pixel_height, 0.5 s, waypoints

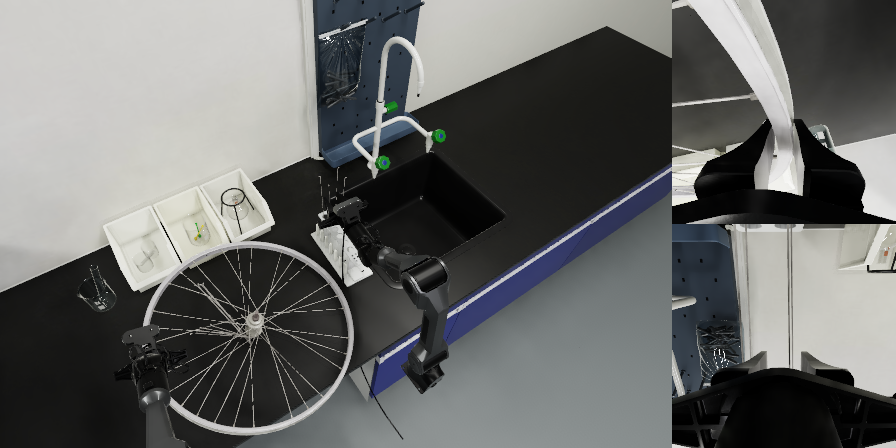R -12 1012 886, -49 -5 87, -87 1 -50, 37. L -477 1102 418, -40 79 46, -88 -19 -44, 14. Camera 1235, 0 79 62, 100 0 0

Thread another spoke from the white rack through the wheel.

R331199217498500499499 L148361133500500500495
